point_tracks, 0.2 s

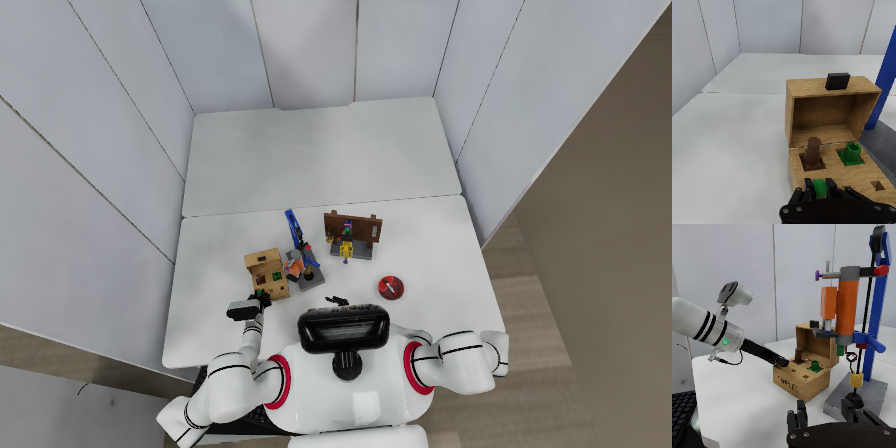R -33 275 1232, -86 -24 45, 44 -78 44, 45. L -271 245 1312, -9 -44 89, 99 -12 4, 18. Camera 1326, -2 -50 -87
0: (358.2, 319.4, 1.178)
1: (321.7, 315.4, 1.218)
2: (330.6, 298.1, 1.246)
10: (256.1, 315.4, 1.205)
11: (265.0, 292.3, 1.313)
12: (254.3, 293.7, 1.311)

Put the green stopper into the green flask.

0: (358.1, 319.3, 1.178)
1: (321.6, 315.4, 1.218)
2: (330.6, 298.1, 1.246)
10: (255.9, 315.5, 1.204)
11: (263.3, 292.7, 1.312)
12: (255.8, 293.6, 1.311)
